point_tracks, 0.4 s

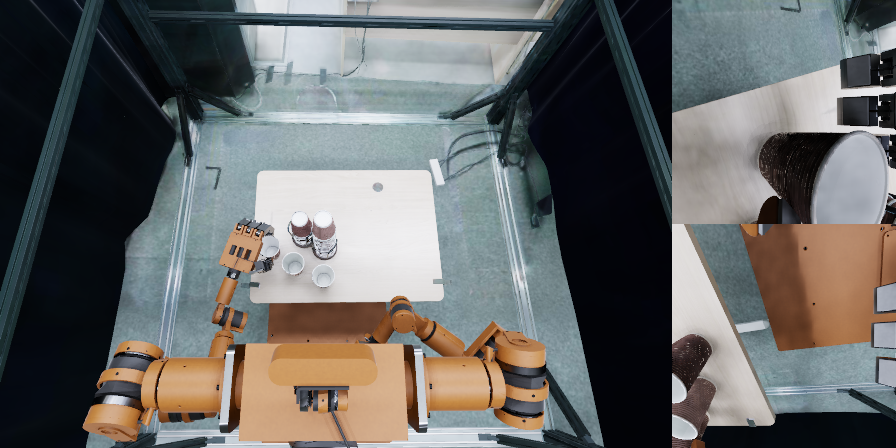R 74 433 1270, -11 -45 89, 98 -21 2, 104, tips -128 -34 145, -210 -152 119, -188 -184 116, -163 -211 102. L -276 112 1395, 12 39 91, -46 -79 40, 68, tips -131 54 134, -167 137 126, -135 158 128, -108 182 117. Camera 1463, 2 -32 -95
0: (362.7, 372.5, 1.163)
1: (339.9, 348.7, 1.269)
2: (373.6, 341.2, 1.271)
3: (-0.128, -0.034, 0.145)
4: (-0.210, -0.152, 0.119)
5: (-0.188, -0.184, 0.116)
6: (-0.163, -0.211, 0.102)
10: (255.9, 241.9, 1.286)
11: (261.7, 243.4, 1.413)
12: (270.2, 261.7, 1.378)
13: (-0.131, 0.054, 0.134)
14: (-0.167, 0.137, 0.126)
15: (-0.135, 0.158, 0.128)
16: (-0.108, 0.182, 0.117)

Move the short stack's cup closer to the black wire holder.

0: (362.8, 372.5, 1.163)
1: (340.0, 348.6, 1.269)
2: (373.5, 341.2, 1.271)
3: (-0.128, -0.035, 0.145)
6: (-0.162, -0.210, 0.103)
10: (257.1, 243.0, 1.303)
11: (262.8, 244.2, 1.430)
12: (271.2, 262.2, 1.395)
13: (-0.131, 0.053, 0.135)
16: (-0.108, 0.181, 0.117)
